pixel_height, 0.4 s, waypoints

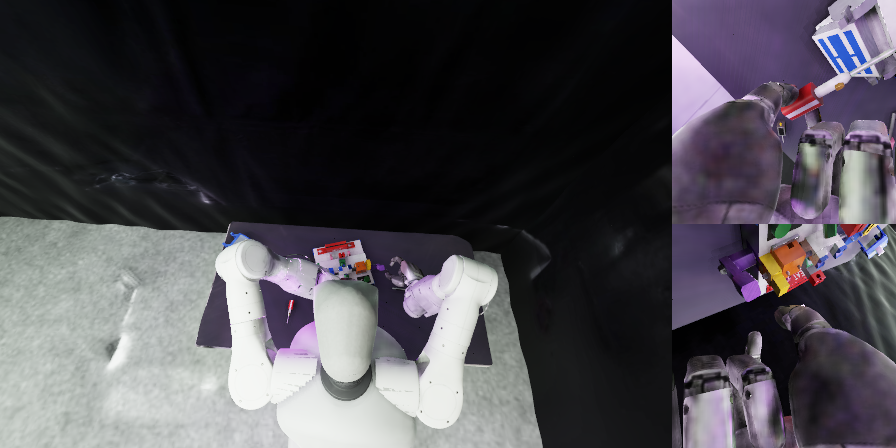R 247 1174 529, -57 71 42, -58 2 -81, 26, tips -39 -77 198, -35 -109 197, -18 -75 99, 1 -78 91, 19 -87 80. L 83 1213 387, 3 100 0, 95 -3 30, 16, tips -40 84 194, -40 109 195, -17 75 101, 3 76 93, 21 82 84. Camera 1324, 2 85 53, 100 -2 0

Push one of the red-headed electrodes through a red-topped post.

R389268150500500500501t500499500i501502499 L353306110500503500496t500500500
